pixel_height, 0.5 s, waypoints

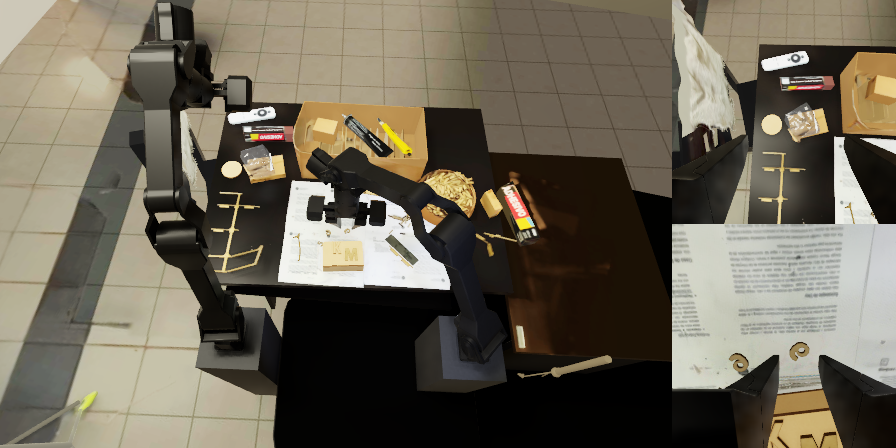R 34 903 460, 3 100 -4, 99 -3 -10, 27. L -243 601 583, 0 84 55, 100 0 -1, 67. Camera 934, 1 89 46, 100 -1 0

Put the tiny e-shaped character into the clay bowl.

R347229014500501500501 L212102333500500500499
